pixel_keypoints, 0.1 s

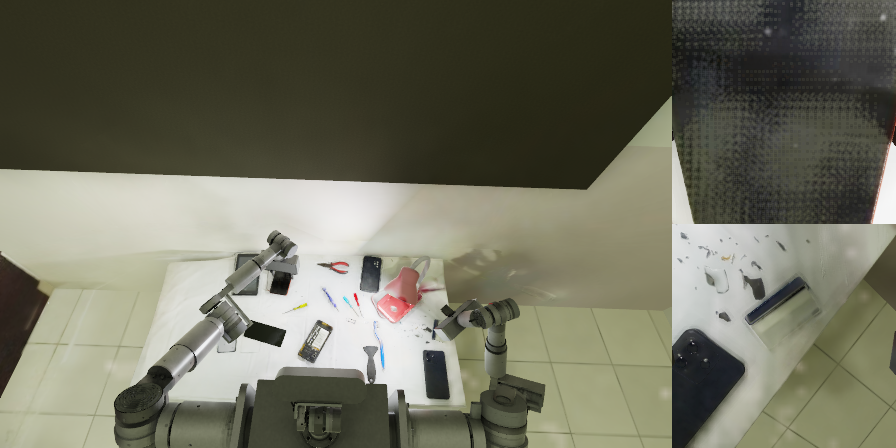R 388 337 1279, -3 28 96, 79 -58 20, 80. L -226 218 1568, -1 56 83, 99 15 -8, 77. Camera 1435, 2 -57 -82

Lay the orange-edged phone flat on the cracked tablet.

R623643500 L440550484450572487437569484
